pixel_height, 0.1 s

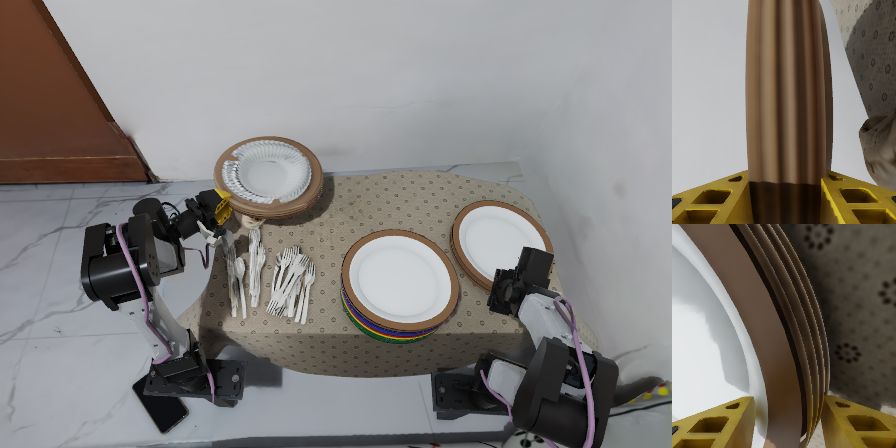R 414 927 377, 12 88 47, -25 48 -84, 33. L -242 826 553, 75 8 65, -4 100 -7, 29. Camera 965, 2 86 51, 100 -2 0

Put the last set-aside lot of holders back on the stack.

R500287047500500500467 L227201138500500500471
